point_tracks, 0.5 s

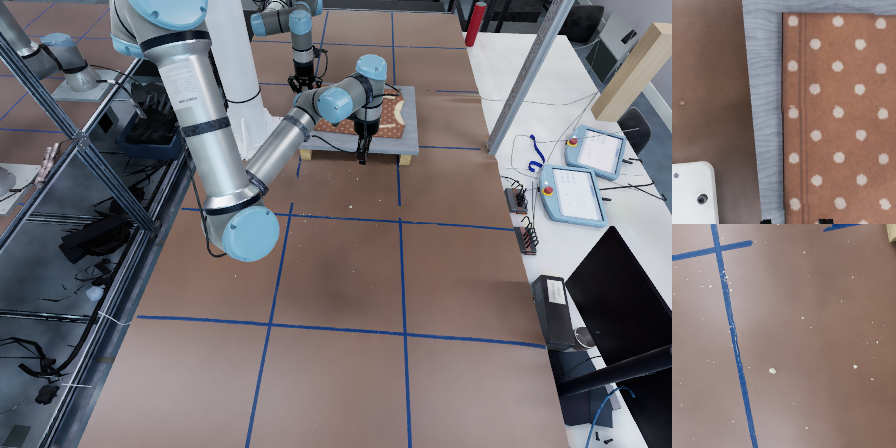R 88 -212 1085, 0 57 83, 25 -80 55, 37. L -121 -517 1413, 1 57 82, 99 13 -10, 36. Camera 1002, 0 -57 -82
0: (366.3, 126.9, 0.986)
1: (361.8, 163.4, 1.070)
2: (365.5, 151.1, 1.101)
10: (304.3, 71.6, 1.315)
11: (313.4, 99.5, 1.410)
12: (300.1, 98.2, 1.416)

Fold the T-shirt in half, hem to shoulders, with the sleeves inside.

0: (366.2, 127.0, 0.986)
1: (361.8, 163.4, 1.070)
2: (365.5, 151.1, 1.100)
10: (305.6, 73.5, 1.325)
11: (314.7, 101.0, 1.421)
12: (301.3, 99.8, 1.426)
